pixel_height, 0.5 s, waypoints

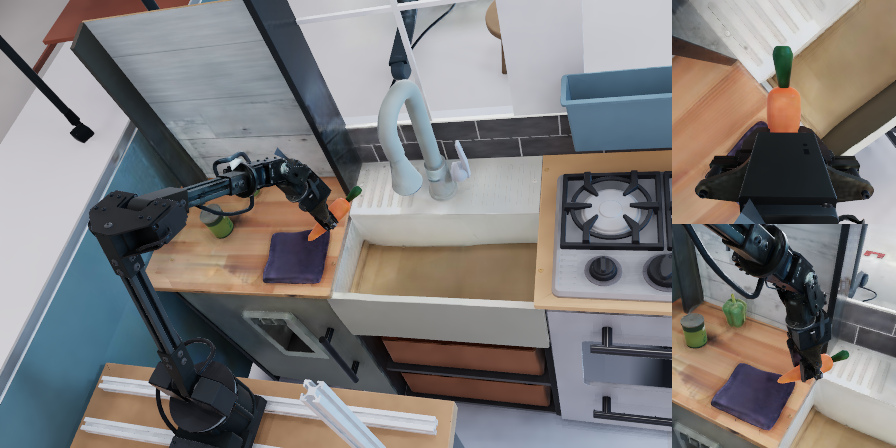R -289 781 613, 13 99 10, 60 0 -80, 23. Camera 988, -26 77 59, 95 33 0

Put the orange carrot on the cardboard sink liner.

R383264098500506505477
